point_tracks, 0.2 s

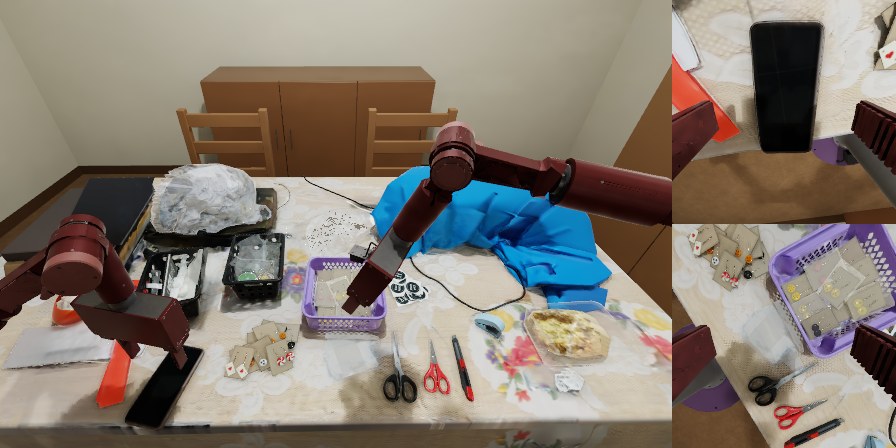R 48 123 605, -32 64 70, 49 -52 70, 91. L -338 248 605, 0 80 60, 98 12 -16, 92. Base. Camera 650, 0 -80 -60
0: (389.2, 252.3, 0.521)
1: (347.7, 309.5, 0.567)
2: (373.3, 270.5, 0.644)
10: (132.7, 315.7, 0.533)
11: (183.9, 360.8, 0.596)
12: (131.2, 349.8, 0.614)
base: (0.000, 0.000, 0.000)

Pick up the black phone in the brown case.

0: (385.6, 258.4, 0.527)
1: (344.5, 314.8, 0.572)
2: (369.7, 274.7, 0.650)
10: (136.2, 318.6, 0.539)
11: (186.6, 362.9, 0.603)
12: (134.5, 352.0, 0.621)
